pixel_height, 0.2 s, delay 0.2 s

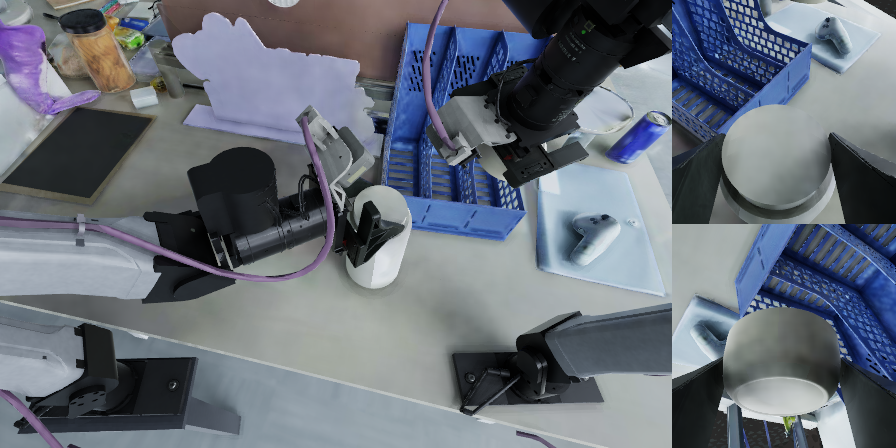R 240 304 333, -6 97 22, -41 -23 88, 83. L 68 354 271, 89 6 45, 45 0 -89, 75. Camera 555, 2 83 56, 100 -2 0

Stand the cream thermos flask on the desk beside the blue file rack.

R511147252500500500459 L382213185498500504458
